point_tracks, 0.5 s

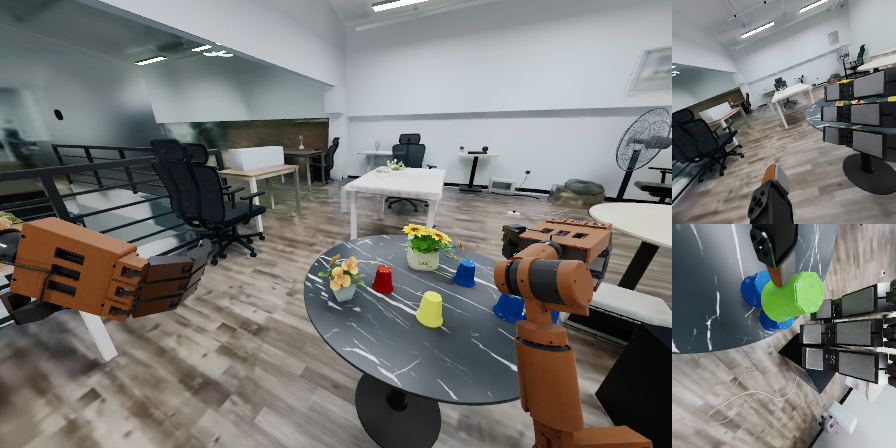R 540 135 610, 0 92 38, -94 -14 32, 40, tips -132 -52 133, -151 -108 127, -115 -126 128, -93 -151 115. L -399 95 493, -26 -18 95, 90 -39 18, 87, tips -133 50 136, -179 148 125, -153 175 125, -127 201 113. Base. Camera 515, -1 -92 -38
0: (554.9, 233.8, 0.564)
1: (552.3, 277.0, 0.600)
2: (524.8, 272.3, 0.620)
3: (-0.132, -0.052, 0.133)
4: (-0.151, -0.108, 0.127)
5: (-0.115, -0.126, 0.128)
6: (-0.093, -0.151, 0.115)
10: (114.2, 294.0, 0.379)
11: (176.2, 257.6, 0.502)
12: (124.5, 278.7, 0.483)
13: (-0.133, 0.050, 0.136)
14: (-0.179, 0.148, 0.125)
15: (-0.153, 0.175, 0.125)
16: (-0.127, 0.201, 0.113)
base: (0.000, 0.000, 0.000)

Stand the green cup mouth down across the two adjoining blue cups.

0: (552.9, 239.5, 0.570)
1: (550.3, 281.9, 0.606)
2: (523.7, 277.3, 0.625)
4: (-0.152, -0.108, 0.128)
5: (-0.114, -0.125, 0.128)
6: (-0.092, -0.151, 0.115)
10: (114.1, 293.9, 0.379)
11: (176.0, 257.6, 0.502)
12: (124.5, 278.6, 0.484)
13: (-0.133, 0.049, 0.136)
14: (-0.180, 0.148, 0.125)
15: (-0.154, 0.176, 0.125)
16: (-0.128, 0.201, 0.113)
base: (0.000, 0.000, -0.001)
